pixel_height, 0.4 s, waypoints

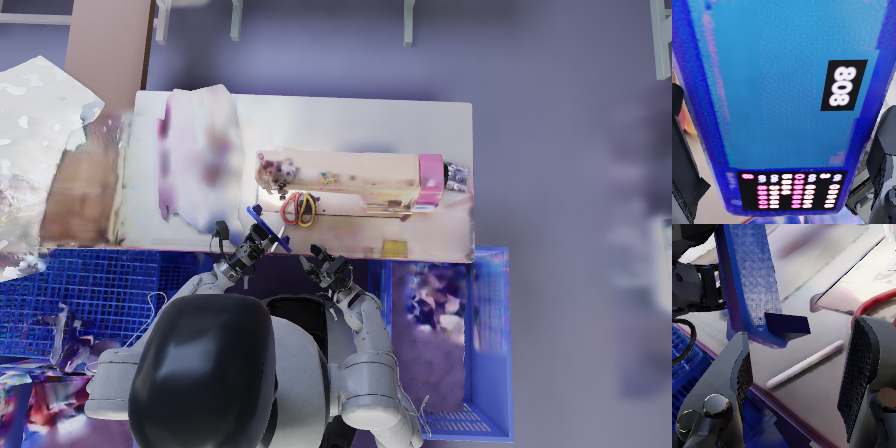R -86 1130 77, -69 -6 72, 64 42 64, 45. L -195 1107 134, 71 4 70, 45 -79 -41, 82. Camera 1245, 0 99 14, 100 0 0

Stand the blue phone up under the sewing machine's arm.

R300257118515499496501 L267233137483494497473
